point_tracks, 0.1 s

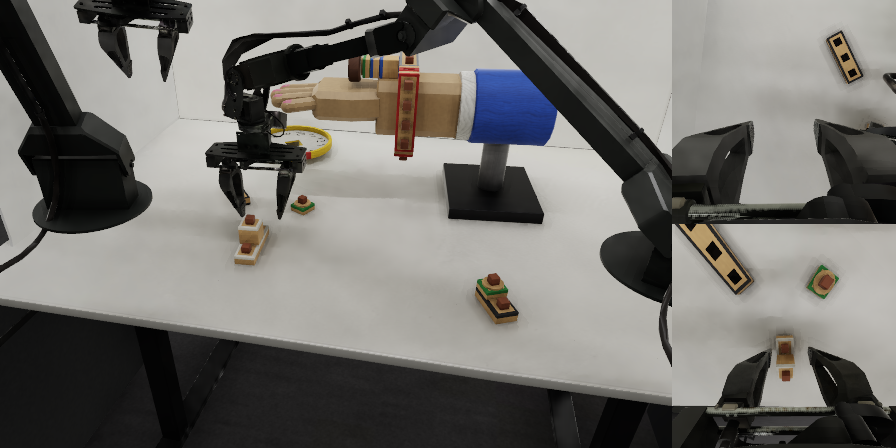R -121 -28 858, 1 86 51, 99 7 -14, 55. L -284 -233 799, -9 68 73, 99 10 2, 46. Camera 476, 0 -86 -52
0: (253.9, 135.6, 0.797)
1: (238.0, 204.9, 0.863)
2: (283.3, 207.9, 0.853)
10: (130.0, -12.7, 0.712)
11: (167.7, 70.2, 0.800)
12: (123.5, 65.5, 0.798)

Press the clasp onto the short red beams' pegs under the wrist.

0: (251.8, 132.6, 0.793)
1: (235.3, 202.1, 0.859)
2: (281.3, 205.3, 0.849)
10: (129.8, -12.8, 0.712)
11: (167.8, 70.1, 0.800)
12: (123.4, 65.4, 0.798)
